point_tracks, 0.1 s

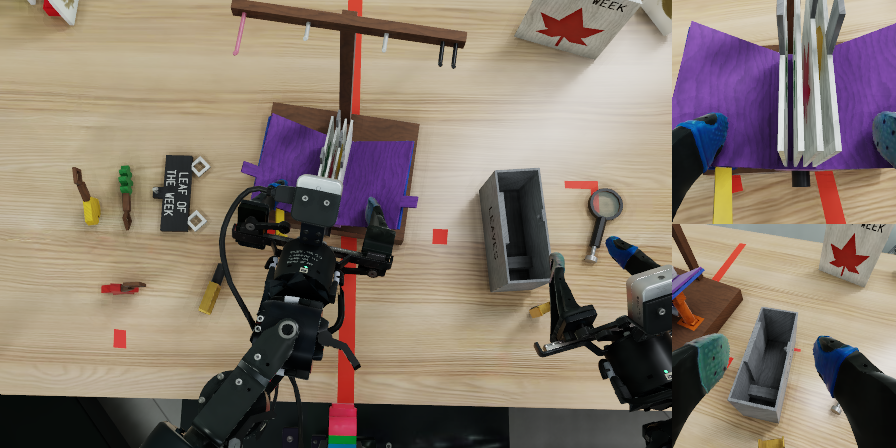R 242 26 642, -25 -79 55, 96 -26 7, 51. L -11 -31 735, 16 -68 72, 98 20 -3, 93. Camera 822, 0 -22 -98
0: (647.7, 363.1, 0.575)
1: (550.0, 260.6, 0.639)
2: (618.3, 241.5, 0.644)
10: (305.5, 274.7, 0.649)
11: (375.7, 205.8, 0.733)
12: (276.5, 186.1, 0.737)

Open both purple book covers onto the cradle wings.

0: (647.7, 362.9, 0.575)
1: (549.6, 260.5, 0.639)
2: (618.5, 241.3, 0.644)
10: (306.2, 274.8, 0.649)
11: (377.1, 208.1, 0.735)
12: (276.7, 188.6, 0.740)
